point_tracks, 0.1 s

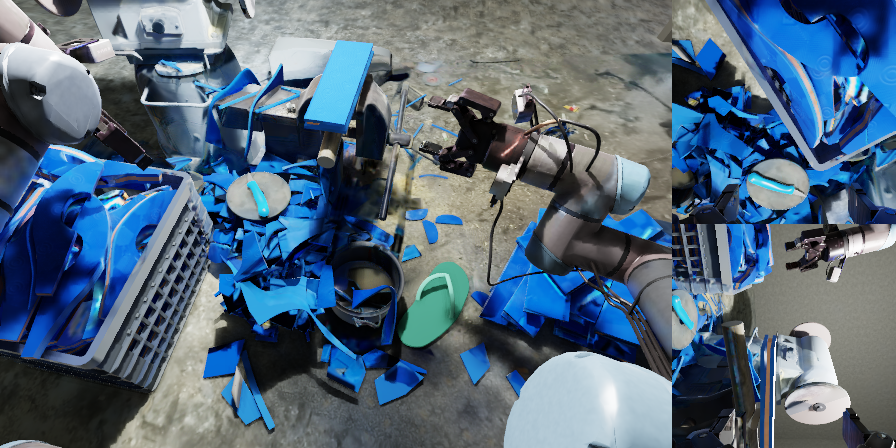R 151 -172 620, -86 -40 33, -3 -59 -80, 88. L -333 -120 597, 17 38 91, -73 -57 38, 87. Camera 857, 1 -56 -83
0: (495.1, 146.5, 0.581)
1: (419.9, 147.4, 0.664)
2: (430.4, 95.7, 0.577)
10: (72.9, 100.4, 0.488)
11: (116.8, 135.5, 0.617)
12: (150.9, 167.5, 0.577)

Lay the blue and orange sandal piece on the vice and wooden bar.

done
